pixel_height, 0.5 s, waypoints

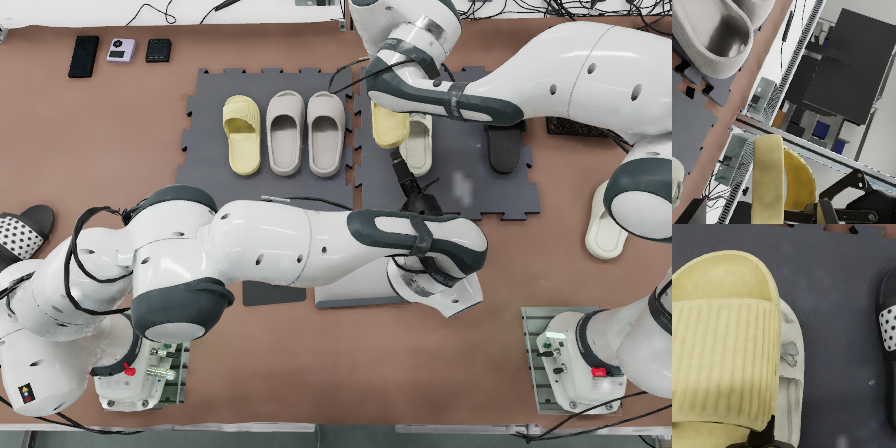R 143 783 595, 29 94 18, 96 -28 -6, 1. L 124 804 419, -27 18 95, -38 -92 7, 67. Camera 1036, -2 95 32, 100 2 0

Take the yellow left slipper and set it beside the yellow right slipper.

R408090259502499498499 L400162232500500500499
